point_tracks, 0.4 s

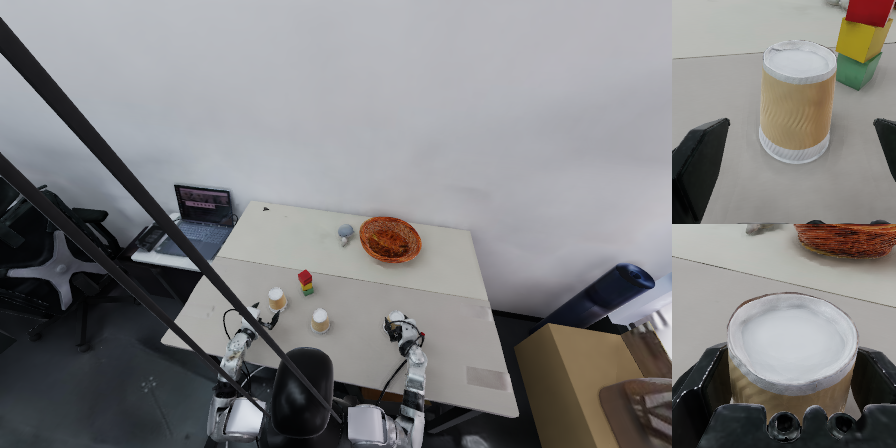R 214 345 957, -20 -48 85, 98 -14 16, 61. L -247 309 957, 34 -46 82, 93 27 -23, 82. Camera 980, 2 -70 -72
0: (409.2, 348.0, 0.855)
1: (384.1, 321.0, 0.950)
2: (405.1, 316.7, 0.963)
10: (248.0, 335.5, 0.859)
11: (280.5, 313.7, 0.945)
12: (256.0, 304.2, 0.969)

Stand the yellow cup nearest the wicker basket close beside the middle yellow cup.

0: (394.6, 340.2, 0.856)
1: (362.1, 322.2, 0.929)
2: (379.1, 310.6, 0.961)
10: (248.0, 335.5, 0.859)
11: (280.5, 313.7, 0.946)
12: (256.0, 304.2, 0.969)
